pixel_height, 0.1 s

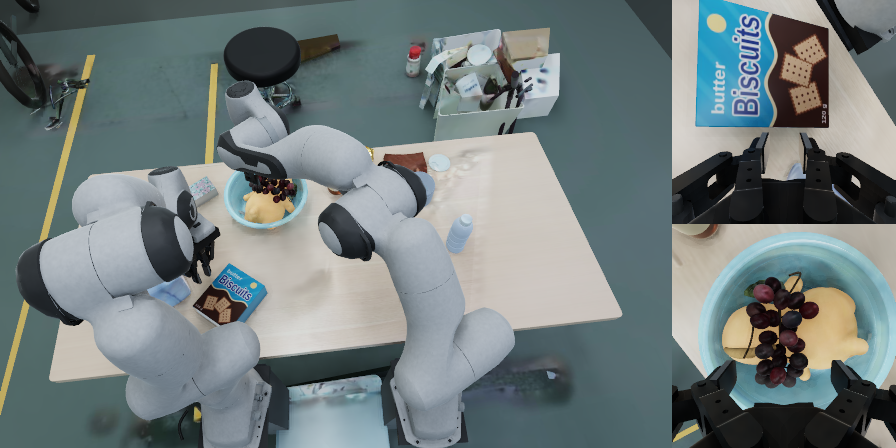R -241 1016 752, 0 100 0, -41 0 -91, 85. L -403 1077 442, 8 89 -44, -52 -34 -78, 28. Camera 1176, -2 87 49, 100 2 0

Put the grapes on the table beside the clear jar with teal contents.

R265173150500500500500 L202274099500500500501
